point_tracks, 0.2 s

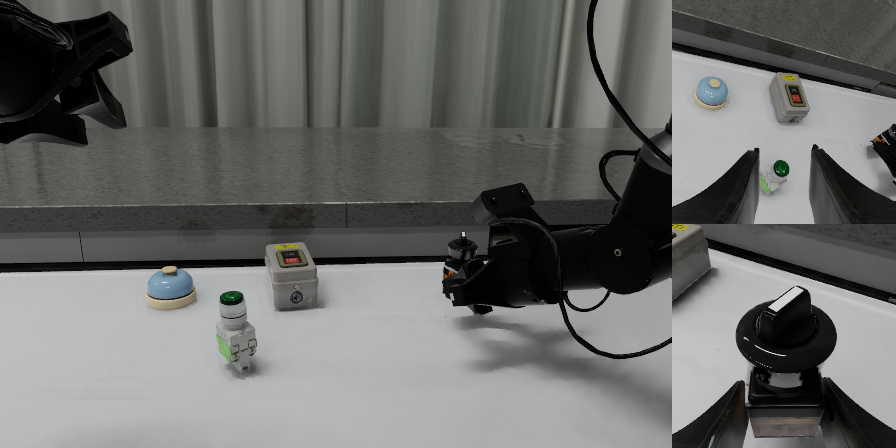R 145 66 694, -47 16 87, 85 -19 50, 31. L -182 -79 459, 25 22 94, 92 -36 -16, 26. Camera 339, 0 -95 -32
0: (546.2, 273.5, 0.590)
1: (447.2, 288.3, 0.681)
2: (481.1, 277.4, 0.707)
10: (-40.8, 37.0, 0.346)
11: (119.2, 106.4, 0.455)
12: (66.6, 130.5, 0.463)

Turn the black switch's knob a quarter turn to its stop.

0: (530.8, 248.1, 0.576)
1: (436.6, 266.4, 0.669)
2: (448.8, 260.4, 0.681)
10: (5.3, -4.0, 0.361)
11: (154.8, 82.7, 0.466)
12: (104.9, 111.6, 0.472)
